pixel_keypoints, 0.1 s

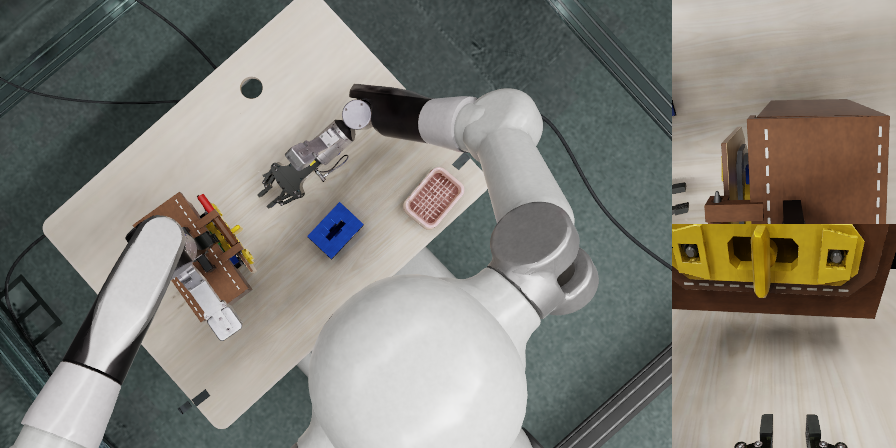R -139 -56 1364, -74 62 24, -63 -77 4, 23. L -246 52 1168, 0 7 100, -81 59 -4, 16. Camera 1421, 0 -6 -100

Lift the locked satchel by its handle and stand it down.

R476404500441474500426446500 L346537496358545497367534496
